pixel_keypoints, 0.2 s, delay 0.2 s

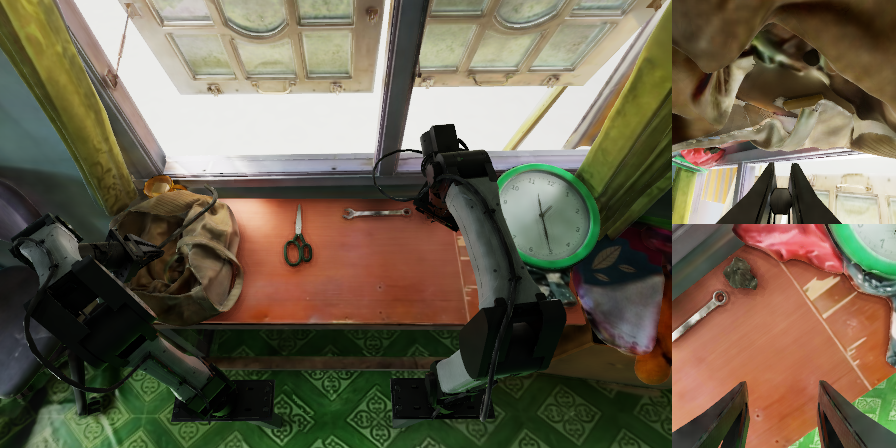R 222 -20 801, 23 23 95, 81 50 -31, 43. L -398 63 854, 51 -1 86, -69 -61 40, 11. Camera 894, -2 -51 -86

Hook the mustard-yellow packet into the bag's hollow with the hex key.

R608460499591472501621497499 L265551495318540493323548498
